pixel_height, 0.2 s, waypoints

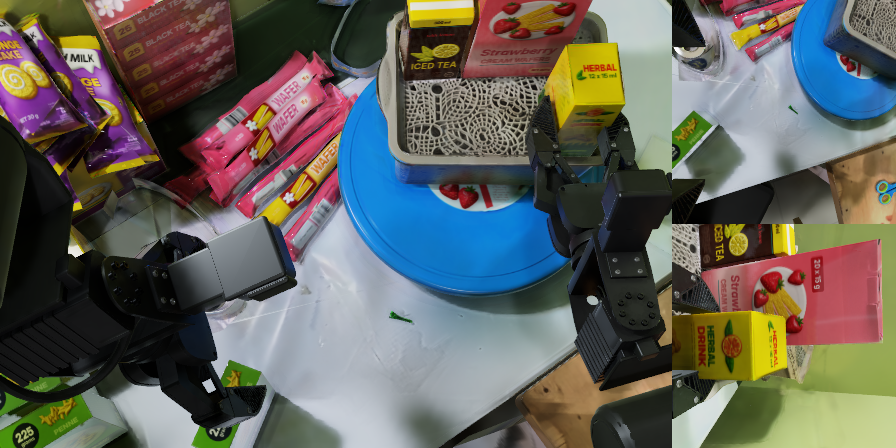R 241 760 361, -2 26 96, 100 0 2, 48. L -81 723 130, 35 93 12, 34 0 -94, 108. Camera 997, 0 95 30, 100 0 0

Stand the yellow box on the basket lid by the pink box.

R582099238500501500455 L243332274
